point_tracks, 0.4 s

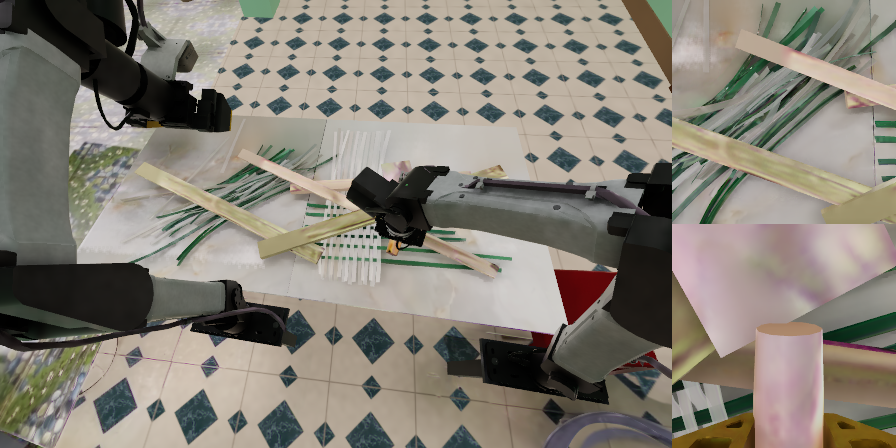R 147 10 611, 22 11 97, 93 29 -24, 23. L -246 -179 465, 12 -2 99, 99 10 -11, 94. Camera 619, -7 -48 -88
0: (401.1, 221.8, 0.495)
1: (390.8, 225.5, 0.616)
2: (409.4, 231.0, 0.606)
10: (135.3, 87.0, 0.345)
11: (225.7, 122.8, 0.458)
12: (164.8, 119.3, 0.471)

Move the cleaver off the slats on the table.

0: (408.0, 193.2, 0.453)
1: (400.2, 202.7, 0.572)
2: (409.6, 204.9, 0.567)
10: (135.3, 87.0, 0.345)
11: (225.6, 122.8, 0.458)
12: (164.8, 119.2, 0.471)
